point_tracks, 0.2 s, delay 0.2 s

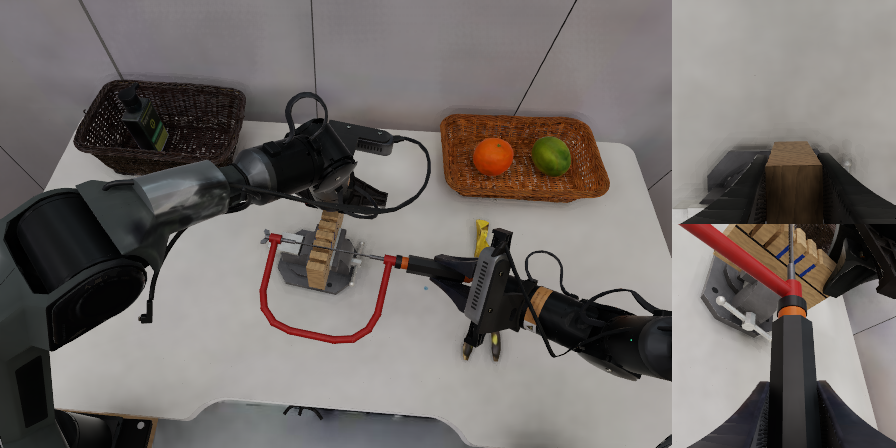R 153 66 611, -69 -29 66, 15 -95 -26, 24. L -1 -38 691, 7 18 98, 97 20 -10, 26. Camera 699, 0 -50 -86
0: (524.1, 304.7, 0.532)
1: (438.8, 284.0, 0.617)
2: (445.5, 255.7, 0.605)
10: (328.9, 180.3, 0.573)
11: (349.0, 203.7, 0.688)
12: (321.4, 198.2, 0.693)

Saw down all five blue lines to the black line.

0: (522.9, 296.1, 0.541)
1: (441.3, 268.5, 0.623)
2: (444.4, 255.7, 0.618)
10: (328.9, 180.3, 0.573)
11: (341.1, 202.2, 0.690)
12: (329.1, 199.8, 0.692)
